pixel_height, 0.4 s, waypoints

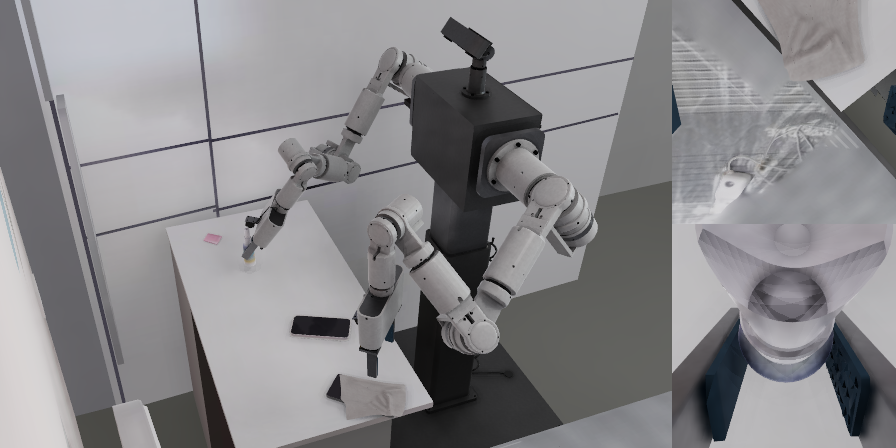R -245 1207 1634, -54 84 7, 11 -1 99, 31. L 93 1069 1089, 3 100 5, 38 -5 92, 94. Camera 1275, 0 56 83, 100 0 0

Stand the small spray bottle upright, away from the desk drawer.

R244275058501448498489 L381354207500500500500
